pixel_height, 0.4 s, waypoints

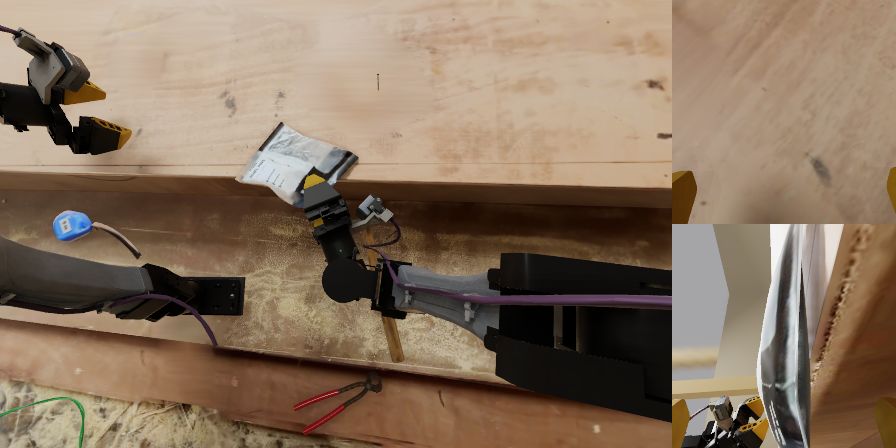R -40 449 136, -37 9 93, 4 100 -8, 93. L -419 423 281, 51 77 38, 61 -1 -79, 93. Camera 616, -1 98 17, 100 1 0

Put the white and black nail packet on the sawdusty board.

R309184165500494499460 L111113193500500500501
